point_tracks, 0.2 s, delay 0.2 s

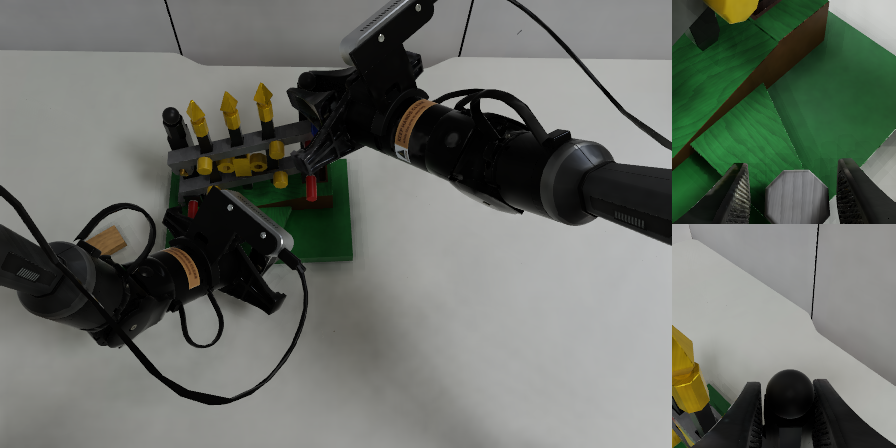R -27 -134 630, -70 -38 60, 67 -66 35, 20. L -86 21 731, 50 -21 84, 75 58 -30, 36. Camera 700, 0 -47 -89
0: (400.6, 124.6, 0.558)
1: (295.7, 101.7, 0.623)
2: (322.9, 78.6, 0.637)
10: (190.4, 270.0, 0.630)
11: (279.5, 256.4, 0.723)
12: (244.9, 227.9, 0.739)

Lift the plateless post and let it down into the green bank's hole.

0: (402.4, 123.8, 0.559)
1: (302.8, 98.3, 0.628)
2: (321.7, 82.1, 0.638)
10: (190.5, 270.1, 0.630)
11: (279.8, 256.6, 0.723)
12: (244.7, 227.7, 0.740)
